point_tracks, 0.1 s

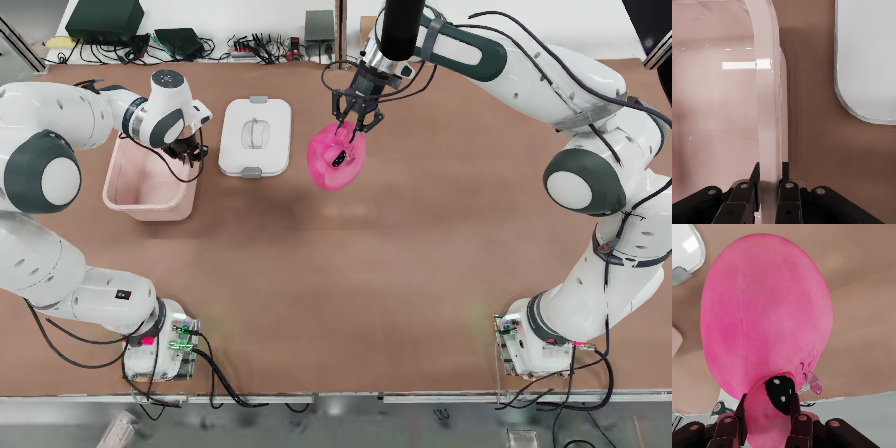R 23 -223 970, -39 75 54, 88 48 -4, 33. L -454 -188 1205, -20 41 89, 98 7 19, 14. Camera 1144, 0 -41 -91
0: (366.2, 89.1, 0.905)
1: (336.1, 129.2, 0.971)
2: (354.7, 139.2, 0.969)
10: (183.1, 139.6, 1.098)
11: (194.4, 163.4, 1.208)
12: (182.9, 162.3, 1.202)

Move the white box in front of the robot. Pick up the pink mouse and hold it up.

0: (367.5, 88.7, 0.905)
1: (343.1, 131.9, 0.970)
2: (350.1, 135.8, 0.969)
10: (183.0, 139.5, 1.098)
11: (192.1, 163.2, 1.207)
12: (185.3, 162.5, 1.203)
